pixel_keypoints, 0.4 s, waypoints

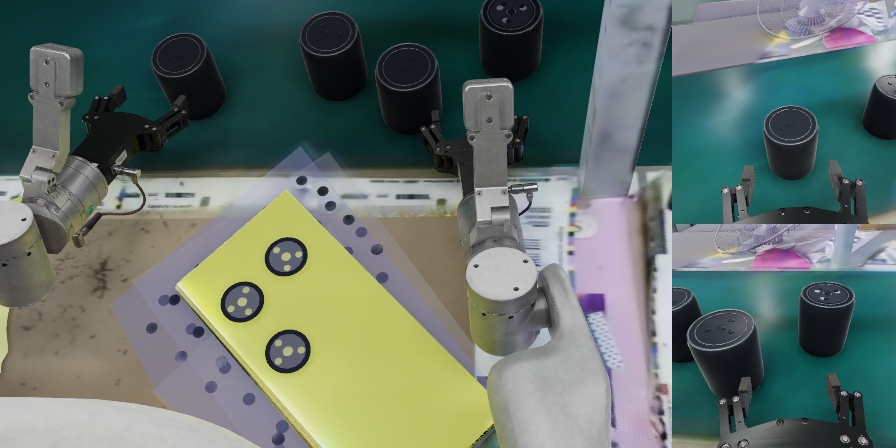R 146 -110 940, 1 -71 71, 99 -11 -12, 70. L -208 -133 971, 32 -64 70, 95 18 -27, 70. Camera 832, -15 -49 -86

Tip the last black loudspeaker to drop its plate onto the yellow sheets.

R655374526624264524712273513 L257417500352330499275312501
